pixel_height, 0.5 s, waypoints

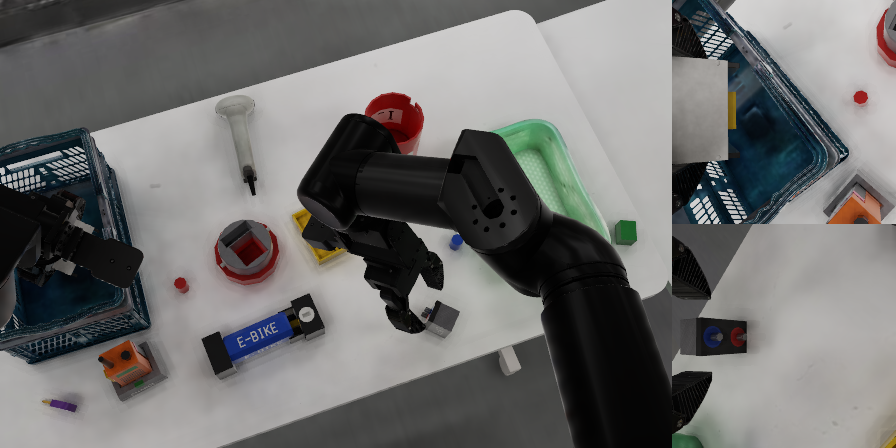R 137 1091 290, 41 89 -21, 45 1 89, 61. L -384 953 343, -20 95 24, -39 15 -91, 72. Camera 1166, 0 93 36, 100 0 0

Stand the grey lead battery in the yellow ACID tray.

R425303076500501500501 L045243158506515519459
